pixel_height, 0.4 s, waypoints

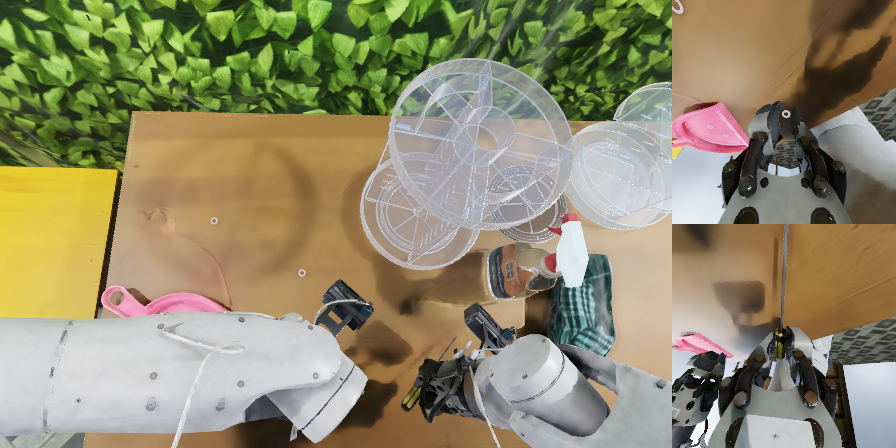R 186 659 -67, -27 96 -5, 71 16 -69, 14. L 3 648 -36, 2 100 -2, 75 -3 -66, 10. Camera 720, 7 96 29, 100 -7 0

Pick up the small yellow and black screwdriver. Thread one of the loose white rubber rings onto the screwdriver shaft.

R379363065539451522486 L262343139496482491499
